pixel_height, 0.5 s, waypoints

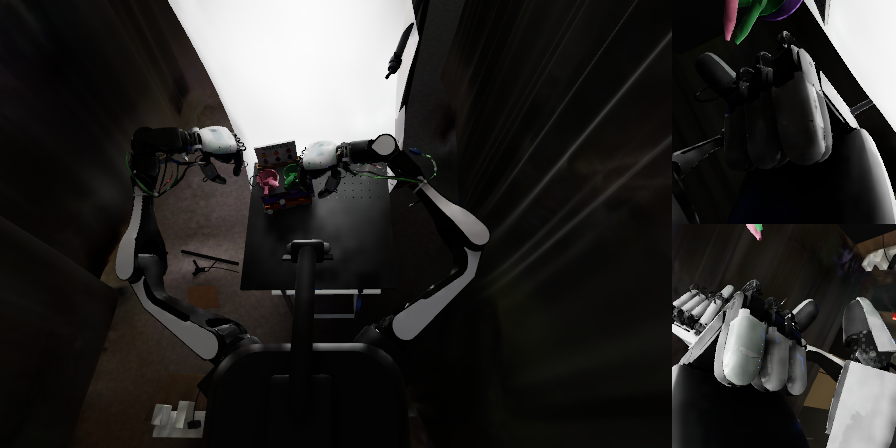R -68 888 567, -38 68 -63, 91 14 -39, 23, tips 37 96 69, 38 47 74, 23 74 6, 39 72 -7, 54 70 -19. L -306 884 614, 40 72 -56, 80 2 60, 24, tips 35 -99 74, 36 -49 76, 19 -74 13, 34 -73 -1, 48 -73 -14. Camera 1163, -1 89 46, 100 1 0

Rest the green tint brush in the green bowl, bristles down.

done
